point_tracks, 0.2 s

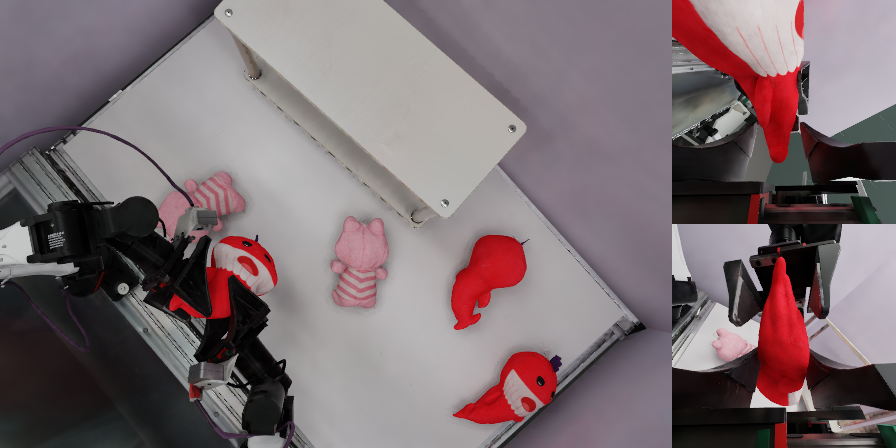R -194 113 904, -58 -80 -16, 67 -36 -65, 61. L -224 137 857, 69 61 39, 64 -27 -72, 70. Camera 1191, 0 -6 -100
0: (264.3, 345.0, 0.923)
1: (209.0, 297.5, 0.930)
2: (234.3, 283.9, 0.878)
10: (133.4, 266.0, 0.810)
11: (209.3, 305.3, 0.825)
12: (183.5, 313.9, 0.889)

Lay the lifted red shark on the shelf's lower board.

0: (264.2, 345.5, 0.921)
1: (214.8, 294.8, 0.914)
2: (227.2, 288.3, 0.888)
10: (121.4, 258.0, 0.803)
11: (198.1, 298.0, 0.818)
12: (172.1, 307.6, 0.882)
